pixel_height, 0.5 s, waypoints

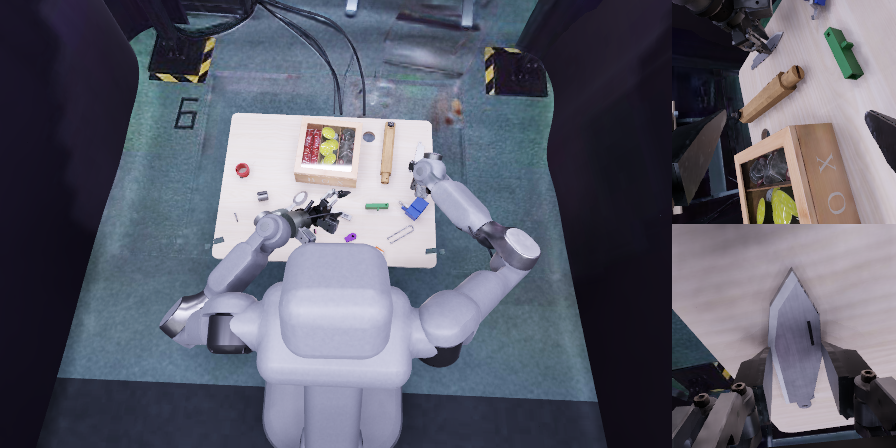R 319 1362 667, 9 86 50, -98 0 18, 35. L 34 1199 454, 70 52 49, -27 83 -49, 88. Camera 1374, 0 95 30, 100 0 0

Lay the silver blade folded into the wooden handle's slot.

R418166011500500501465 L345203175500500500500
